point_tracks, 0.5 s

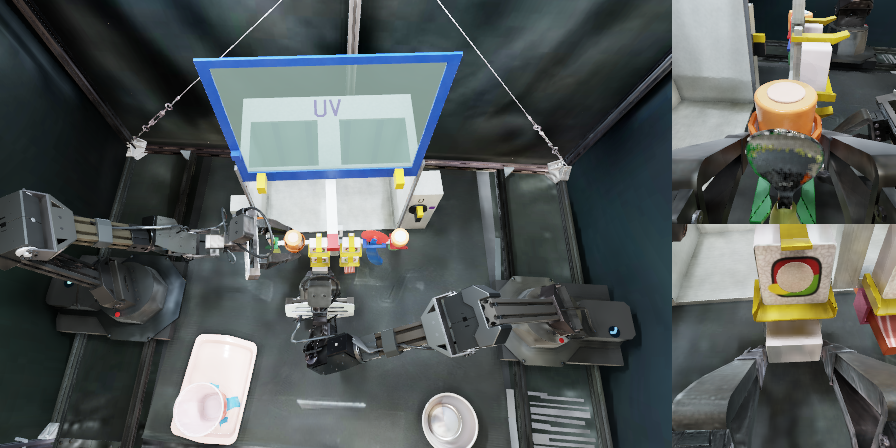R -38 117 963, -2 -73 68, 100 0 2, 35. L -92 44 901, 96 1 28, 11 91 -40, 44. Camera 1000, 1 -39 -92
0: (319.5, 318.4, 0.881)
1: (308.3, 273.3, 0.962)
2: (331.7, 273.2, 0.964)
10: (239.1, 244.0, 0.868)
11: (295.7, 257.4, 0.889)
12: (293.7, 230.4, 0.914)

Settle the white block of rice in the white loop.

0: (320.0, 327.8, 0.866)
1: (305.0, 281.2, 0.947)
2: (335.9, 281.0, 0.949)
10: (239.3, 243.9, 0.868)
11: (296.2, 261.1, 0.885)
12: (293.6, 226.5, 0.918)
